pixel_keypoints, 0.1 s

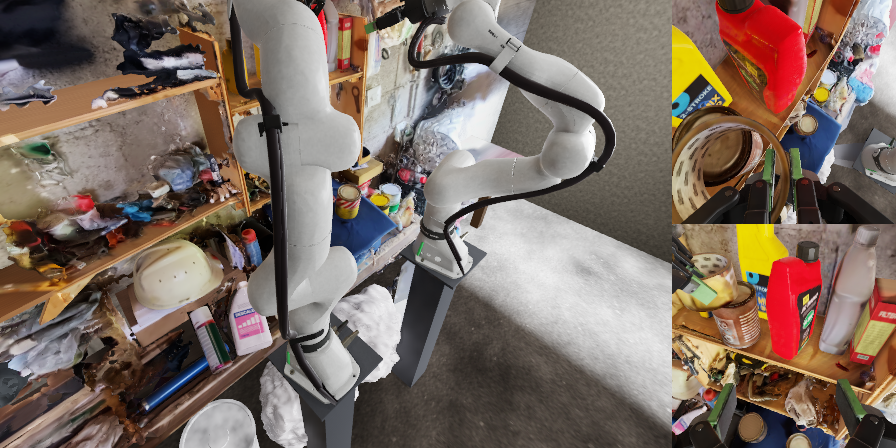R 100 -561 991, -83 7 55, 41 -61 69, 85. L -82 -545 951, 10 26 96, 98 12 -13, 12. Camera 976, 0 -75 -66

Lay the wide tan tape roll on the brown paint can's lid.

R575180500528212497542199503 L448145536461201533454201530
